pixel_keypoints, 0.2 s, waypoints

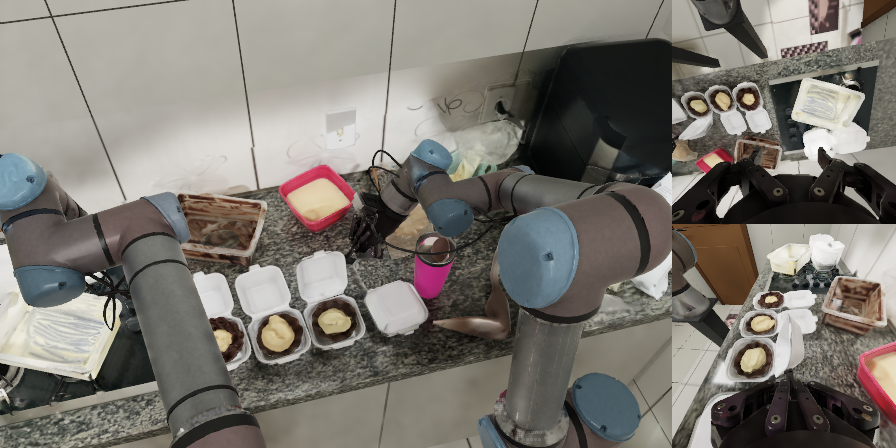R 30 75 1354, -53 69 50, -31 -71 64, 0. L -419 46 1071, -2 32 95, -100 4 -4, 88. Camera 1214, 0 -63 -78

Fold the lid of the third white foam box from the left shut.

R543529451512590454510583451 L234507500231542500290537500
